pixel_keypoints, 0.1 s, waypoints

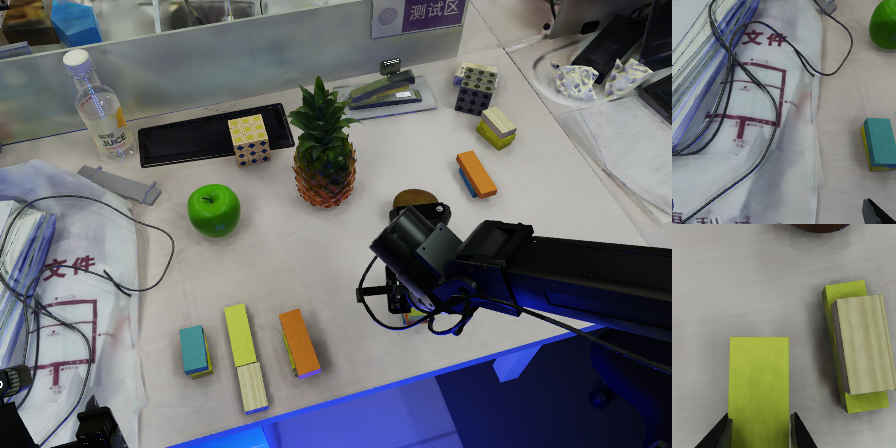R 106 84 749, -5 10 99, 99 -8 6, 28. L -286 190 547, -22 -31 92, 96 -22 16, 87. Camera 720, 0 -58 -82

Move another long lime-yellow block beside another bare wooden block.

R599595500566595501591591500 L170897499267768500150815497
